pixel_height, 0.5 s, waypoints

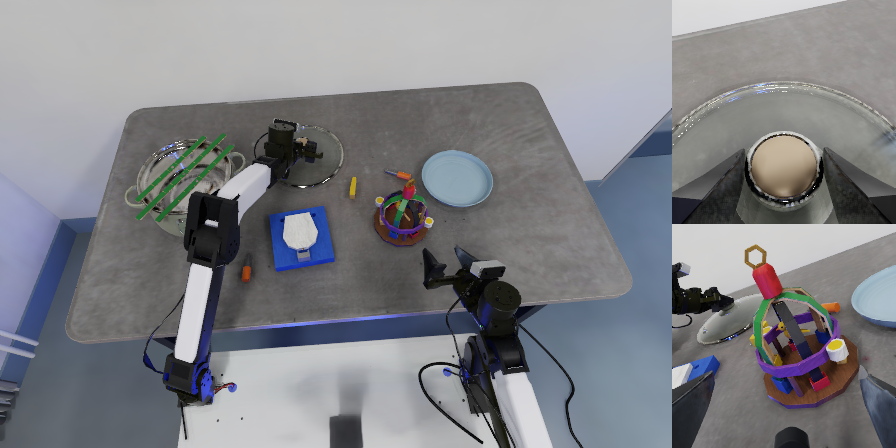R 218 759 365, -35 20 91, 88 42 25, 88. L -116 832 752, 24 54 81, 96 0 -29, 48. Camera 891, -2 87 50, 100 2 0

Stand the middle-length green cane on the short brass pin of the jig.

R442252132 L296139151500500500521
